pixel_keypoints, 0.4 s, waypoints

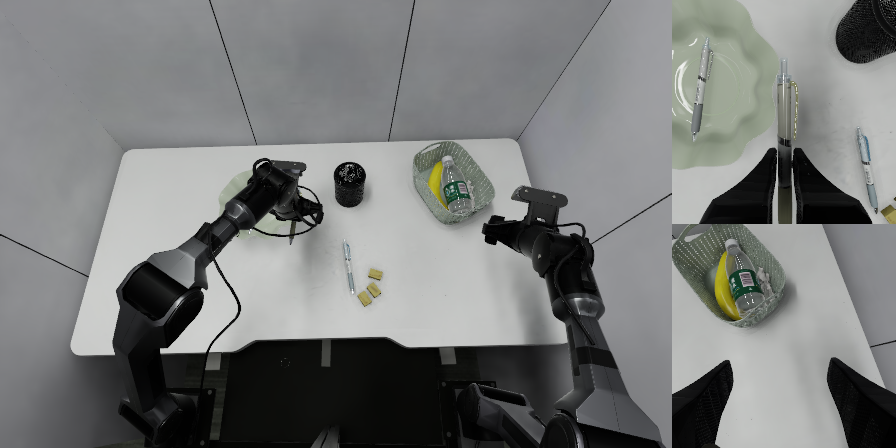R 353 11 739, 14 -15 98, 97 20 -11, 73. L -97 -22 862, 6 22 97, 99 8 -8, 10. Camera 899, -2 -43 -90

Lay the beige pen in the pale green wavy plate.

R698526500653501499697515500 L430437509448462508439460508
